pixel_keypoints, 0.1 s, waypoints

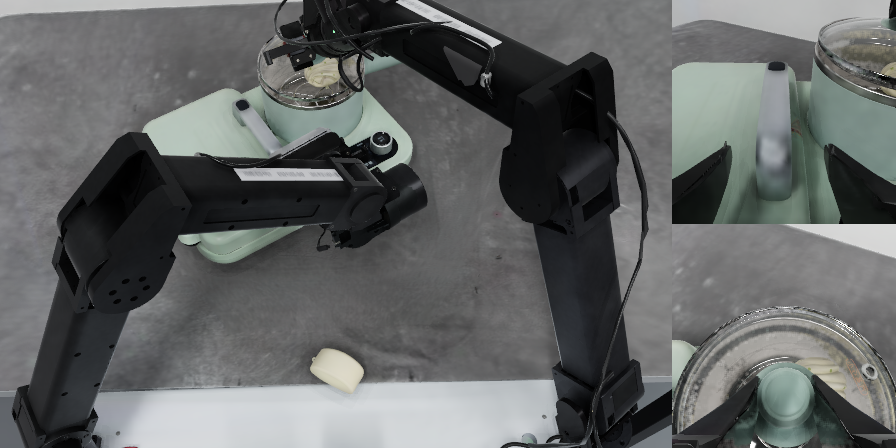R -38 -254 841, -33 -15 93, 89 -39 25, 30. L -70 -90 803, -51 -52 69, 84 -48 26, 55. Camera 752, -1 -54 -84

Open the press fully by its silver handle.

R500221503465243507483234500 L491467500468384498424418497
